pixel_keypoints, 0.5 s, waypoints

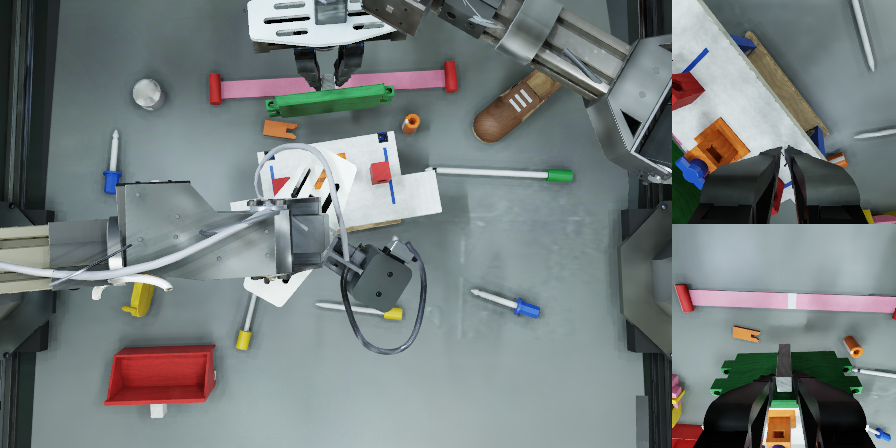R -9 -165 596, -2 26 96, 100 -7 4, 13. L -35 -8 594, 9 -7 99, -48 87 11, 0. Camera 714, -1 -7 -100

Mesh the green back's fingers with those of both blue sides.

R480237576474331560490328559 L451501504464500503473477504
